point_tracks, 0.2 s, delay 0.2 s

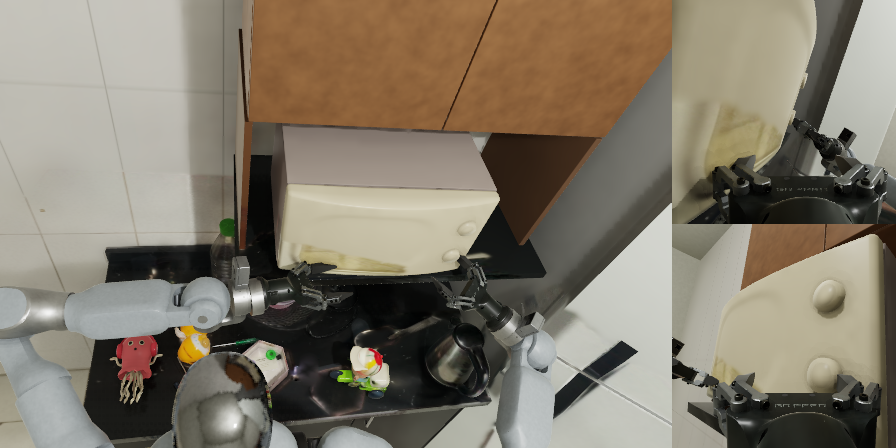R 245 93 1116, -73 -68 -3, 56 -62 54, 91. L 17 120 1052, 93 -12 34, 35 51 -78, 95. Camera 1425, 17 -65 -74
0: (479.4, 299.6, 1.120)
1: (431.1, 280.9, 1.086)
2: (452.6, 248.7, 1.146)
10: (290.6, 288.5, 1.012)
11: (353.8, 295.9, 1.007)
12: (334.6, 264.0, 1.097)

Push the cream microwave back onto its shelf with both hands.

0: (477.0, 292.3, 1.133)
1: (429.0, 273.3, 1.099)
2: (451.0, 241.7, 1.163)
10: (289.2, 271.6, 1.022)
11: (352.0, 274.3, 1.022)
12: (330.1, 245.0, 1.109)
